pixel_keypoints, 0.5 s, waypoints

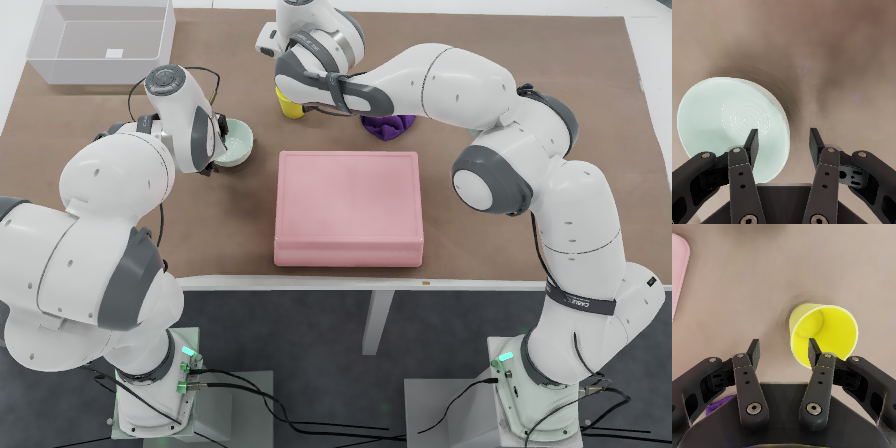R -79 -289 1294, -5 34 94, -43 -86 29, 54. L -266 -148 1264, 5 27 96, -33 91 -24, 52. Camera 1121, 1 -45 -89

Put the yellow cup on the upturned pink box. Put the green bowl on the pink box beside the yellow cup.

R464278529466330531461314521 L369374513382416516387399508
